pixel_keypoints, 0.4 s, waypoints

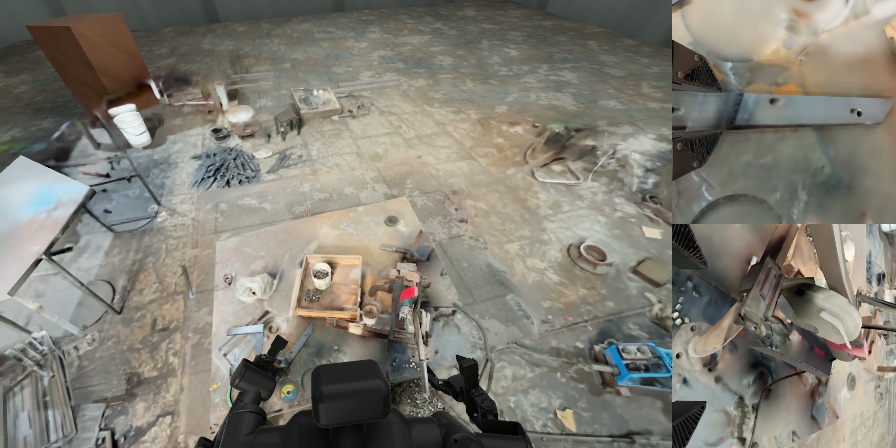R 364 469 1005, -20 -18 96, 96 -22 16, 108. L -221 595 1204, 23 39 89, 84 39 -38, 37. Camera 1299, -3 -68 -73

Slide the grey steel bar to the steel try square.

L433721492447718501443714488
